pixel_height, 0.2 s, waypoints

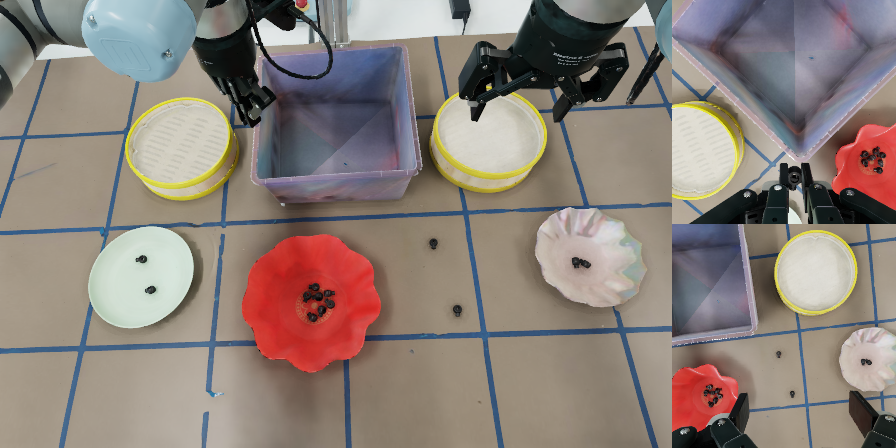R 190 423 324, 0 100 8, 100 1 -6, 89. L -155 520 414, 0 100 0, 73 0 -69, 14. Camera 791, -4 91 41, 100 5 0

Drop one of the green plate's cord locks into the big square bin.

L258118251500500500486
